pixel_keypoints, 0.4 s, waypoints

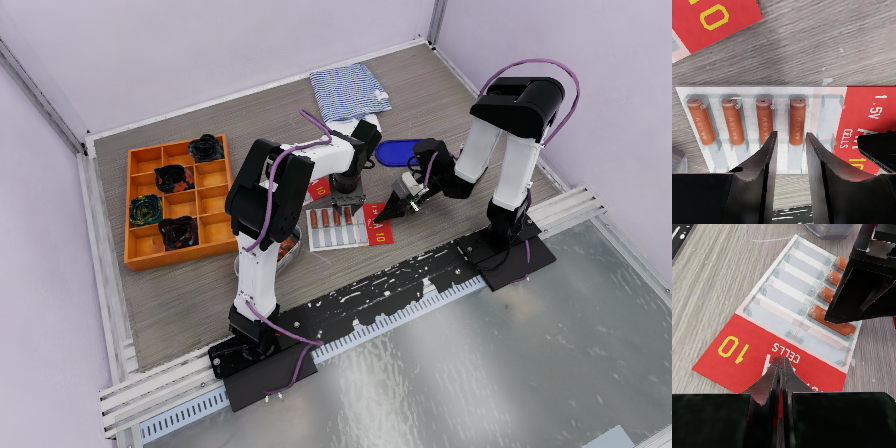R 105 -11 999, -84 53 -1, -53 -83 20, 0. L 23 -38 998, -4 26 97, 99 -11 7, 22. Camera 873, 0 -51 -86

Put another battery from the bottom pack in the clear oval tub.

R587465510550509515546500517 L514449498520472498506474499
